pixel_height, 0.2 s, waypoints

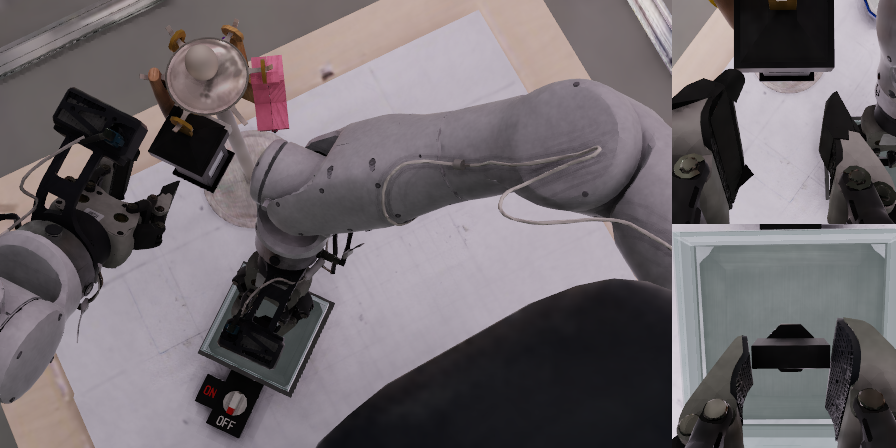R -91 1019 92, -24 82 -52, -91 1 42, 39. L -181 753 205, 31 71 64, 90 0 -44, 35. Camera 1134, 0 98 21, 100 0 0

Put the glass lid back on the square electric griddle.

R263325113500500500485 L150182381500500500501
